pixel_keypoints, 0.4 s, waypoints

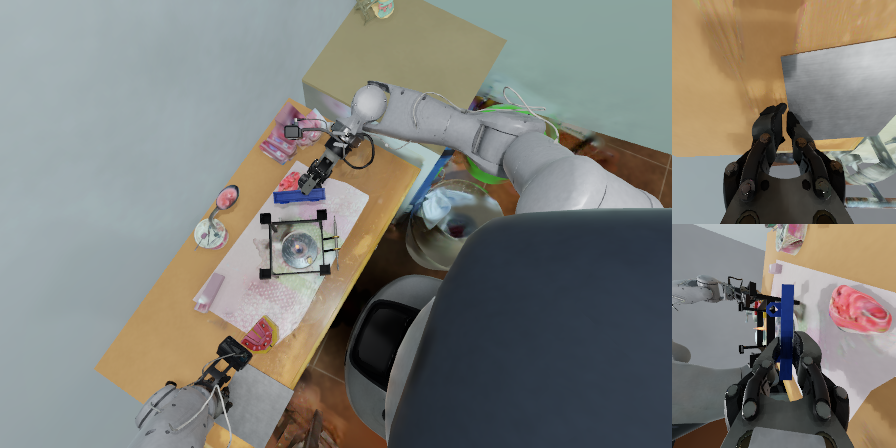R -73 -81 851, -61 78 14, -4 -21 98, 17. L -257 374 799, -1 23 97, 81 58 -13, 0. Camera 972, 0 -24 -97

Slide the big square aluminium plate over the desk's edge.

R496394515465452511466453493 L380783494401764494394755495
